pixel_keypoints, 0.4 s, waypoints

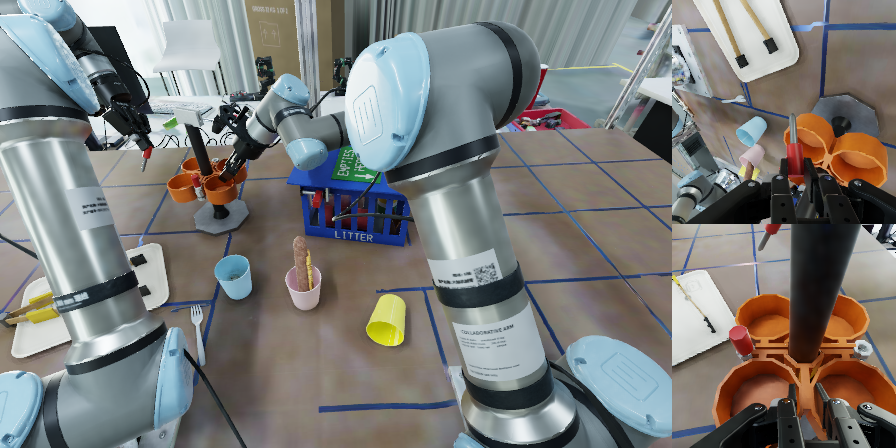R -293 -126 876, -65 50 57, 11 -68 72, 22. L -463 -191 812, 50 85 18, 5 -24 97, 16. Camera 651, -2 -73 -68

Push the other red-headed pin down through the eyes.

R412385500387432509391425491 L330314566369364550363369577
